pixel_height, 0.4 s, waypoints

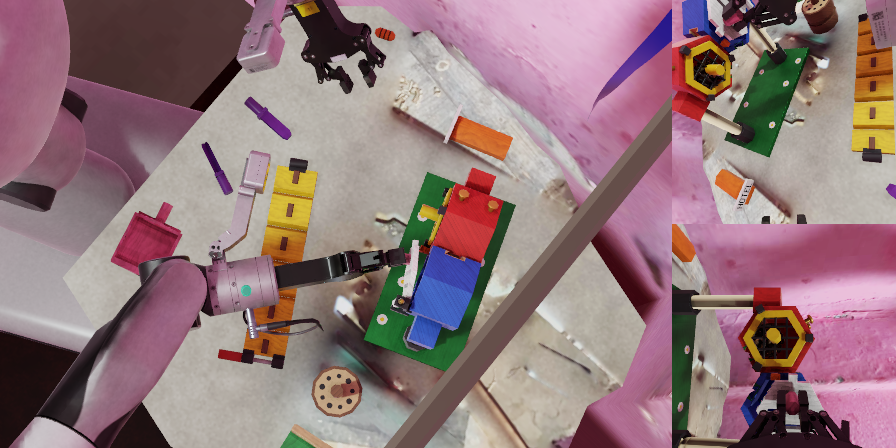R 64 1165 169, 98 5 19, 6 -100 -3, 12. L 25 1234 405, 46 69 -56, -85 51 -7, 26. Camera 1343, 0 98 18, 100 0 0

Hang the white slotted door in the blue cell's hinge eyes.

R393258172497501492488 L356077110500500500501
